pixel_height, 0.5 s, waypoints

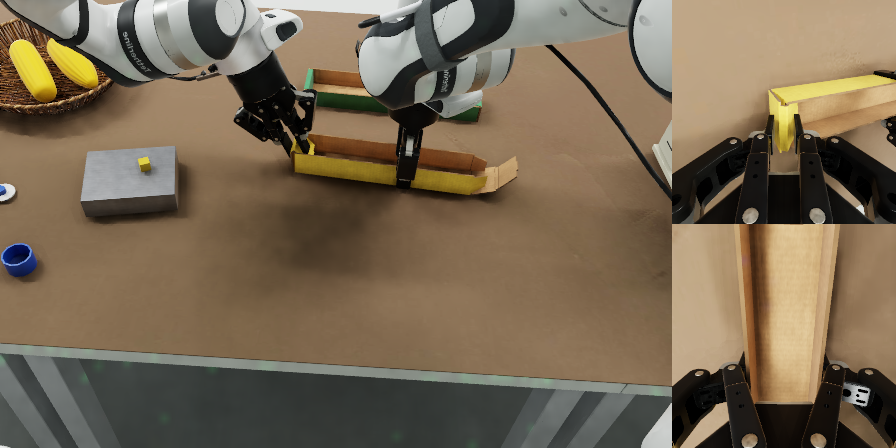R 136 711 745, 0 100 -1, -13 -1 -99, 54. L -31 687 766, 42 91 -7, 89 -42 -14, 22. Camera 721, 3 75 66, 100 -4 0

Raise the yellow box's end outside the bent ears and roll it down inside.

R402172009500498500494 L305149030506500533501
